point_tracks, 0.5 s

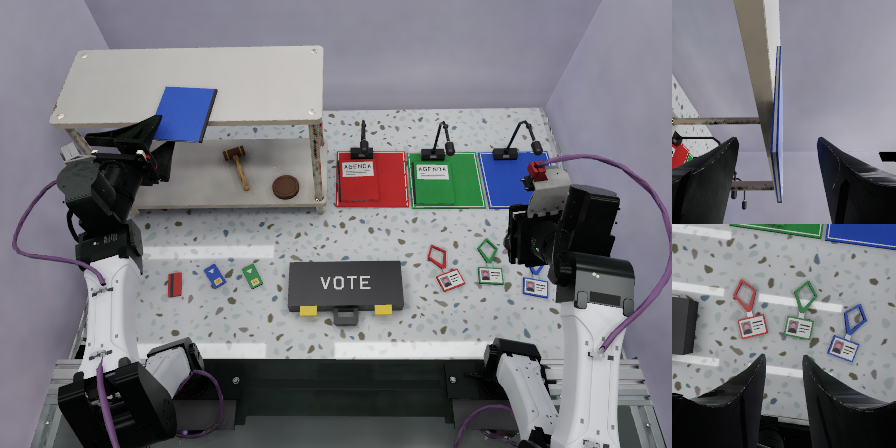R 323 28 805, -8 -31 95, 99 -13 4, 29. L -312 -161 803, 9 -86 50, -2 -50 -86, 67. Camera 964, -2 -49 -87
0: (553.0, 266.4, 0.691)
1: (503.6, 241.5, 0.804)
2: (530.1, 237.9, 0.806)
10: (140.1, 188.9, 0.743)
11: (151.5, 116.2, 0.765)
12: (168.8, 149.2, 0.840)

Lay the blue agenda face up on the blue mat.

0: (549.8, 260.5, 0.685)
1: (499.4, 231.3, 0.794)
2: (526.8, 228.5, 0.798)
10: (140.1, 189.0, 0.743)
11: (156.0, 124.7, 0.783)
12: (165.0, 141.8, 0.822)
